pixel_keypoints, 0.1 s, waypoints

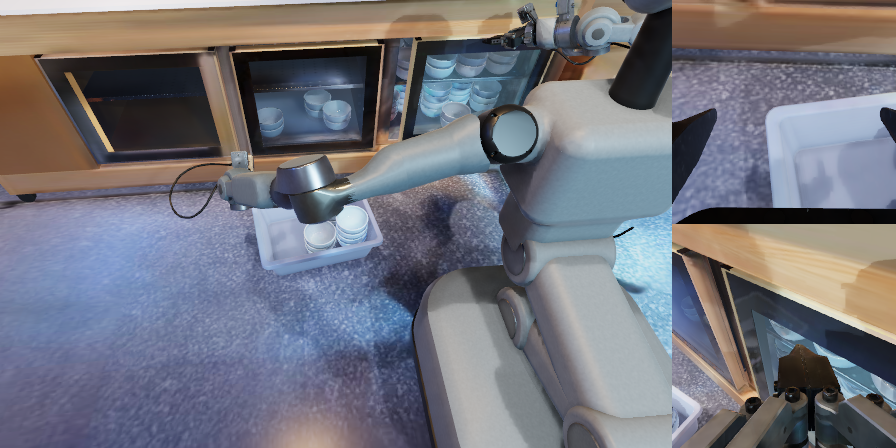R 444 -543 1192, -67 -21 71, 68 -57 47, 0. L -269 -142 1304, -8 -16 98, 99 -11 7, 100. Camera 1198, 0 -64 -77

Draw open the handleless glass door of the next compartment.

R689221500647230500650226500 L410415481436407481395412483
